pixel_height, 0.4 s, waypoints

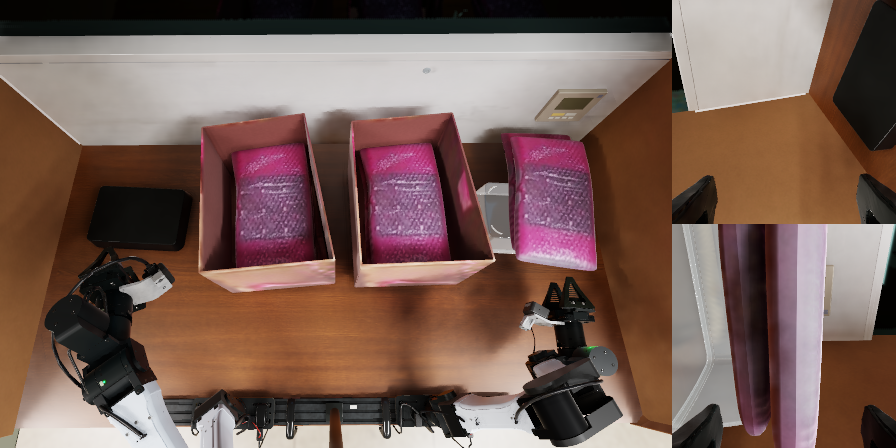R 541 908 163, 5 1 100, 2 -100 1, 62. L -418 717 171, -32 41 85, 15 91 -39, 62. Camera 1064, 0 94 33, 100 0 0

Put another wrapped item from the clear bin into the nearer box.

R561263162500501499501 L118263347500500500499
